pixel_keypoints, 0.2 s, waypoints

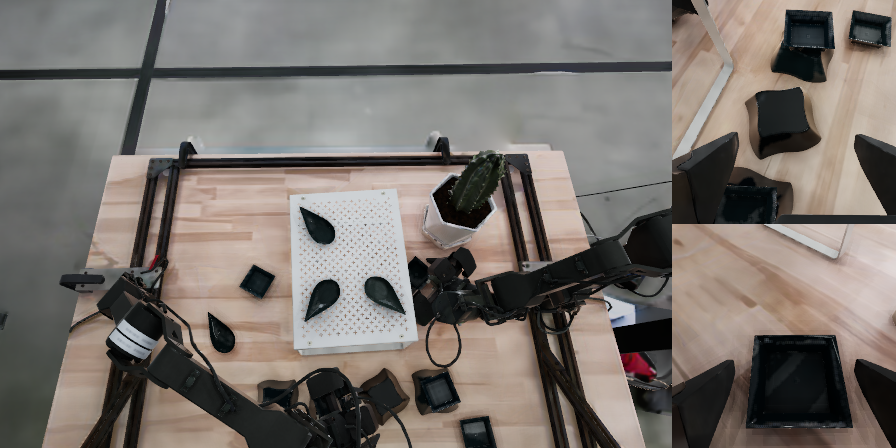R 191 116 917, -55 -24 80, 70 -66 28, 78. L 55 351 733, 60 9 80, 38 85 -38, 74. Camera 914, 0 -39 -92

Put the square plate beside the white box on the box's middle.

R621603512568595512593554510 L490816500
